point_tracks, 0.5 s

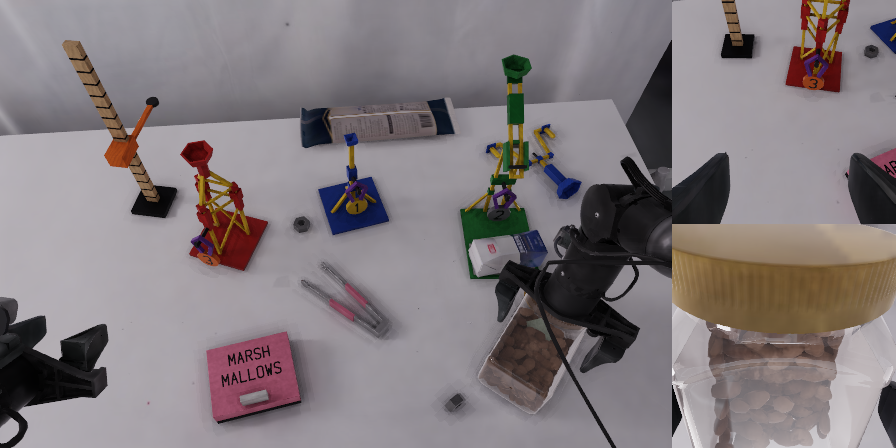R 268 143 672, -8 71 70, 79 47 -39, 104. L -277 112 540, 15 -29 94, 99 10 -12, 60. Camera 707, -4 -57 -82
0: (583.2, 275.6, 0.588)
1: (500.6, 309.9, 0.696)
2: (592.9, 363.4, 0.648)
10: (-26.2, 405.2, 0.427)
11: (103.0, 338.0, 0.536)
12: (31.1, 328.1, 0.545)

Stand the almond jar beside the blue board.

0: (581.5, 274.0, 0.598)
1: (498.5, 309.2, 0.704)
2: (589.4, 362.3, 0.657)
10: (-26.2, 405.4, 0.427)
11: (103.3, 337.9, 0.536)
12: (30.9, 327.9, 0.545)
